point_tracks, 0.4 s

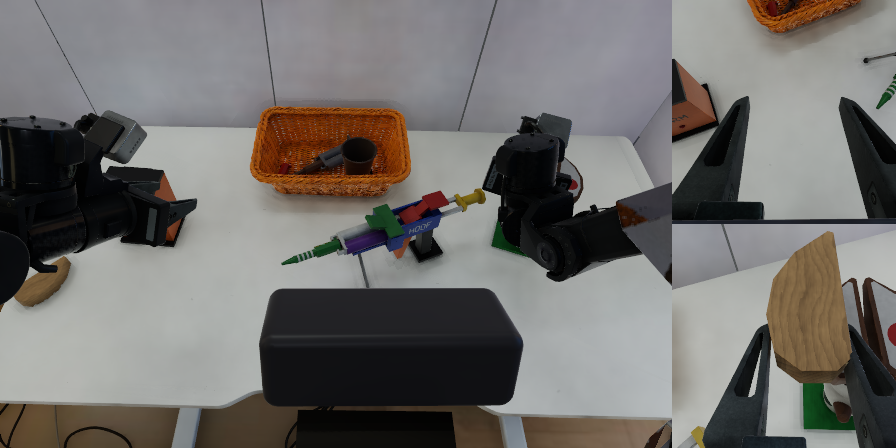R 289 -94 700, 32 -50 80, 94 29 -19, 41. L -207 -35 568, 36 -25 90, 90 36 -27, 58. Camera 694, 0 -59 -80
0: (525.9, 198.6, 0.604)
1: (504.9, 157.4, 0.706)
2: (545.6, 168.0, 0.694)
10: (86.9, 218.9, 0.460)
11: (194.9, 206.9, 0.557)
12: (144.9, 185.6, 0.578)

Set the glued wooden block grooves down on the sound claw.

0: (542.2, 209.5, 0.630)
1: (525.1, 170.2, 0.731)
2: (554.5, 178.1, 0.722)
10: (86.9, 218.9, 0.460)
11: (195.1, 206.9, 0.557)
12: (144.8, 185.5, 0.578)
